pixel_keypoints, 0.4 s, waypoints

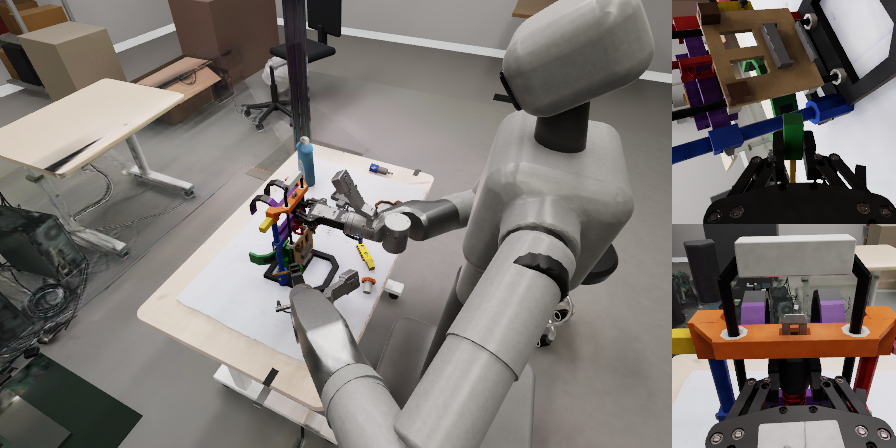R -96 -42 915, -92 -26 29, 39 -63 67, 22. L -103 121 917, -23 -25 94, 16 95 29, 14. Camera 844, 0 -72 -69

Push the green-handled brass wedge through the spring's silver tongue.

R506494499460478507464471491 L460580462459569469459557477
